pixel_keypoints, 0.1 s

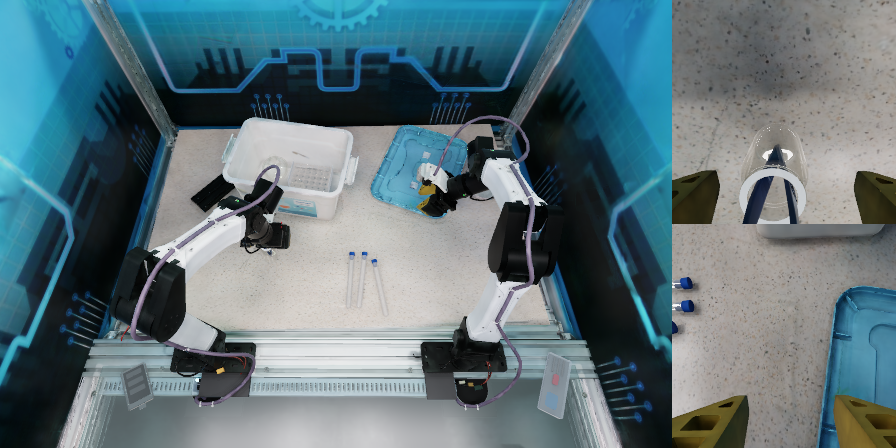R 231 -65 989, -68 23 70, 20 -85 48, 40. L -179 45 980, 4 26 97, 100 2 -5, 66. Camera 959, 0 -50 -87

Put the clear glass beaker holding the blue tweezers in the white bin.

R626444500584476502586452498 L424516526447533523420531522
